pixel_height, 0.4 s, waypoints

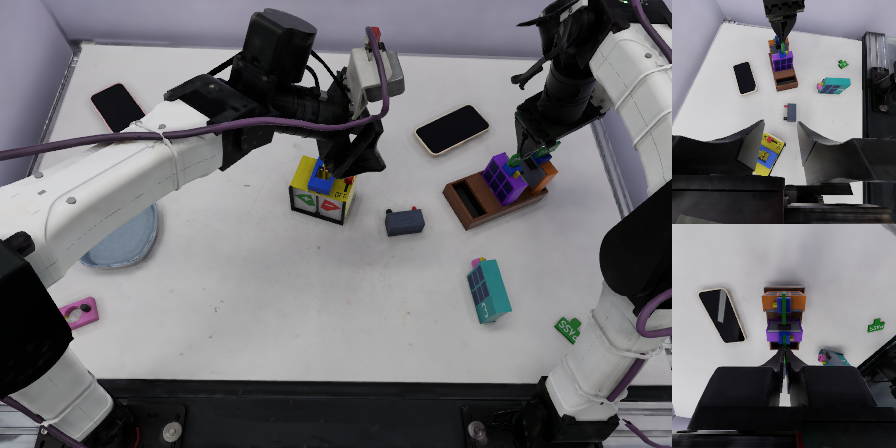R 326 550 407, 31 94 13, 40 0 -92, 4. L 70 479 357, 89 43 17, 18 0 -98, 55. Camera 698, 3 90 44, 100 -3 0

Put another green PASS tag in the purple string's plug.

R527150143500503499496 L375145218500500500500
